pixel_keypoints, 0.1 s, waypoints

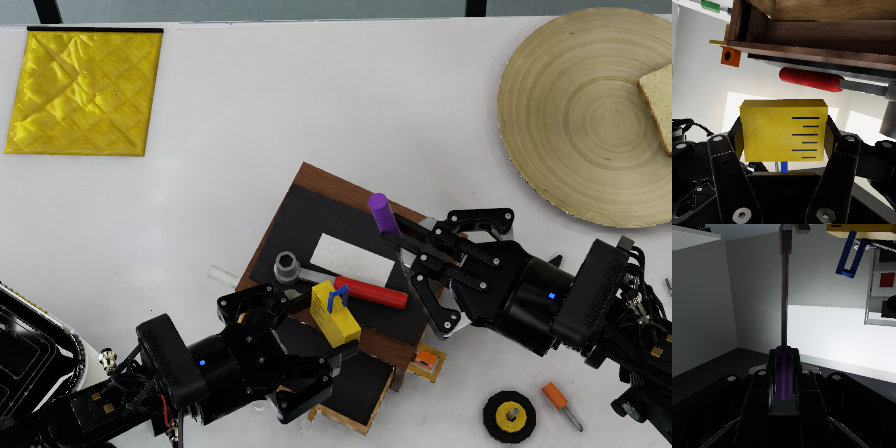R 56 8 906, -87 -46 21, -50 80 -32, 15. L -1 97 1008, 86 -37 35, -50 -72 48, 65. Camera 1175, 0 -33 -94

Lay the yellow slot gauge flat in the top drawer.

R712621522599519528589545533 L382705493480622496501671513
